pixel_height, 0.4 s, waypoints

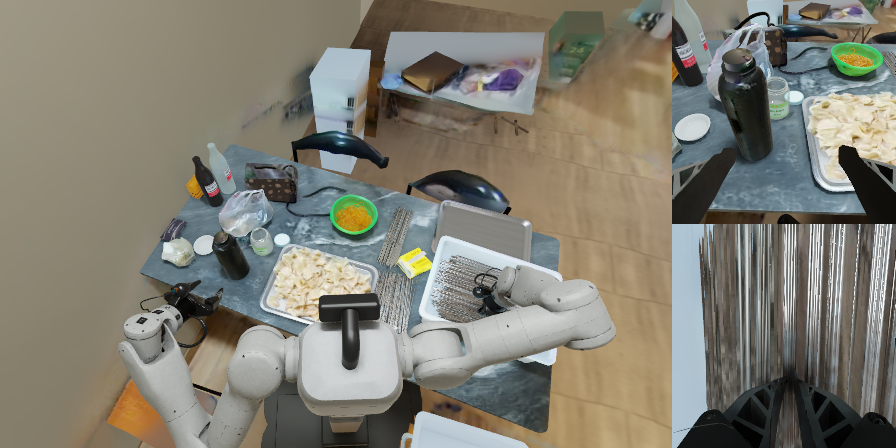R 485 1209 423, -8 100 3, 38 0 93, 10. L -390 1011 436, 29 58 76, 94 -3 -33, 82. Camera 1287, -1 84 55, 100 1 0

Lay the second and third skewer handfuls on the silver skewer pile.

R482311089500501500490
